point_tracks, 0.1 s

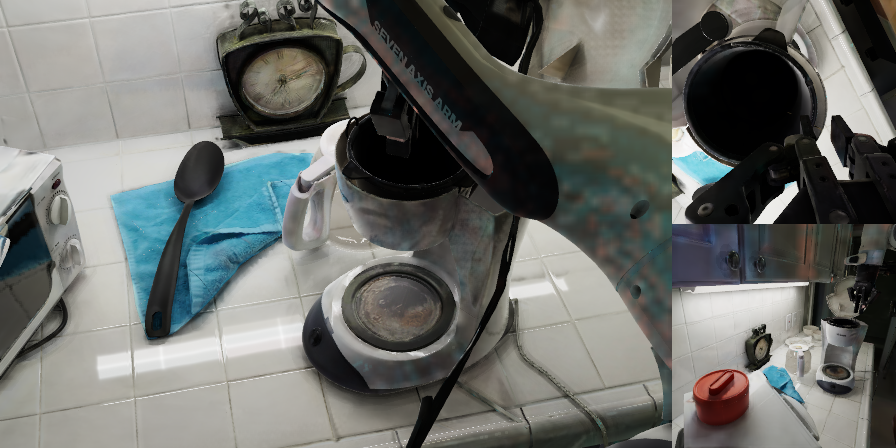R 62 -82 834, 1 68 74, -31 70 -64, 20. Camera 920, 0 -69 -72
0: (409.2, 27.5, 0.746)
1: (407.9, 122.4, 0.847)
2: (396.5, 149.7, 0.821)

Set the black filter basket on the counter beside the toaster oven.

0: (406.6, 26.8, 0.746)
1: (404.5, 123.2, 0.846)
2: (393.8, 150.0, 0.820)
